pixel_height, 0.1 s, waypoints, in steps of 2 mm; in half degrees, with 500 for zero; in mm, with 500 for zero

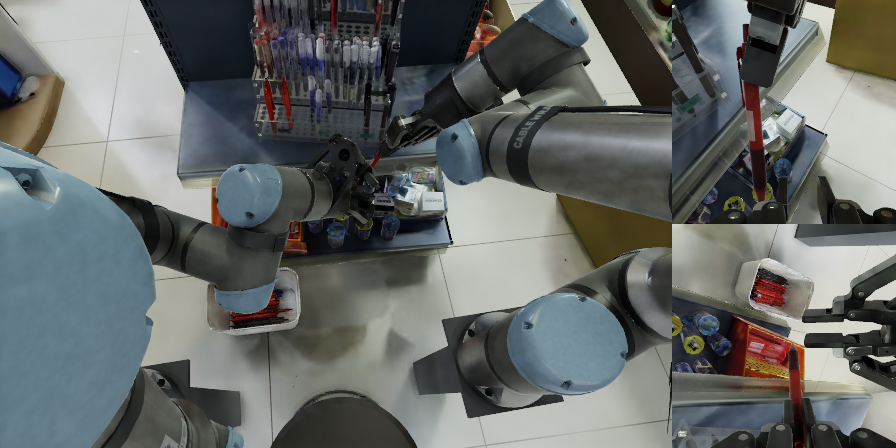R 94 574 412, -62 78 -6, -70 -58 -41, 9. L 53 629 349, 52 75 41, 60 1 -80, 24. Camera 1250, 0 91 42, 100 0 0

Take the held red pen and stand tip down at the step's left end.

R332118361515526468491 L321219289494510514501
